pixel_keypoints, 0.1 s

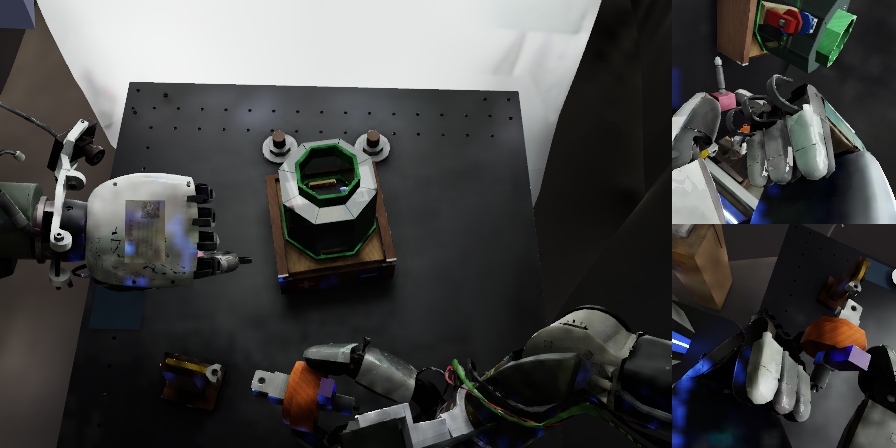R -22 156 612, -52 -34 79, 17 -94 -30, 55, tips 39 111 69, 42 30 76, 23 74 2, 36 73 -13, 47 71 -29. L -134 39 660, 28 55 79, 95 -25 -17, 12, tips 34 -90 74, 32 -48 77, 25 -73 17, 41 -70 5, 56 -67 -8. Camera 701, 0 -46 -89

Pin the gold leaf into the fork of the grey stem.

R552875500473783490478739511t500500500 L276449478366562469347574466i500501500
